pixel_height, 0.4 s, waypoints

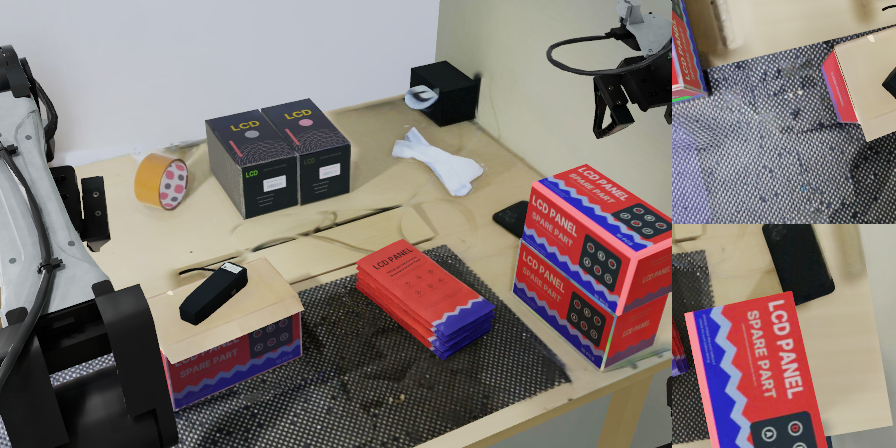R 361 470 855, -14 89 44, 95 -1 32, 98. L -287 480 617, -9 90 43, 97 -2 25, 98. Camera 779, 0 59 81, 100 0 0

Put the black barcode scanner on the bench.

L095249269496539501487
